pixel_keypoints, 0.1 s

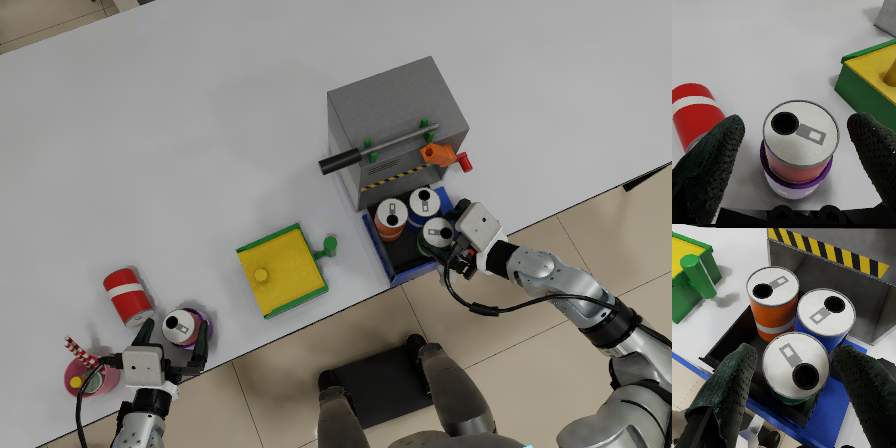R 168 12 791, -65 -33 69, 62 -75 23, 57. L -248 161 764, 4 -75 66, 100 4 -2, 74. Camera 869, 0 -29 -96

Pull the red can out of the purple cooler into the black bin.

R669553500591536501616486499 L321767501372655500313651500
